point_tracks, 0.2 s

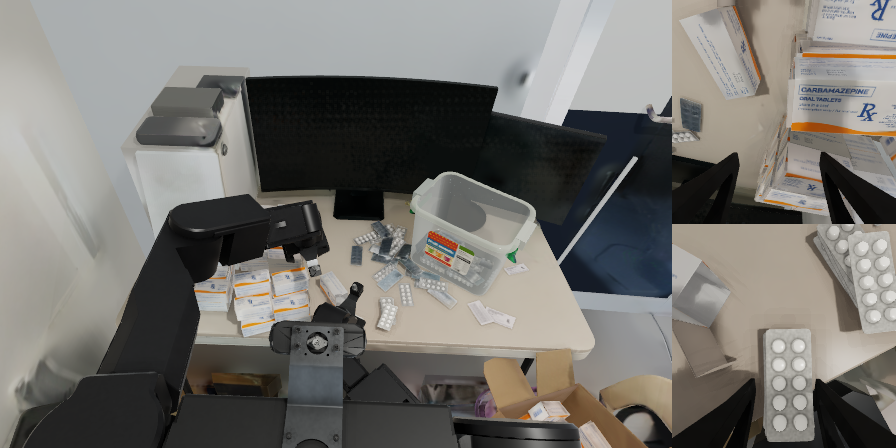R 32 267 1059, 24 34 91, 87 34 -36, 46. L -79 83 1085, -4 53 85, -95 24 -19, 64. Camera 945, 1 -73 -69
0: (337.5, 322.7, 0.950)
1: (337.4, 323.2, 1.071)
2: (360.1, 334.4, 1.047)
10: (304.3, 232.1, 0.983)
11: (290.0, 259.9, 1.077)
12: (321.0, 251.8, 1.093)

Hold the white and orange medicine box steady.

0: (334.2, 326.5, 0.942)
1: (333.8, 326.1, 1.063)
2: (357.1, 337.6, 1.040)
10: (304.2, 232.2, 0.983)
11: (290.1, 259.8, 1.077)
12: (320.8, 251.8, 1.093)
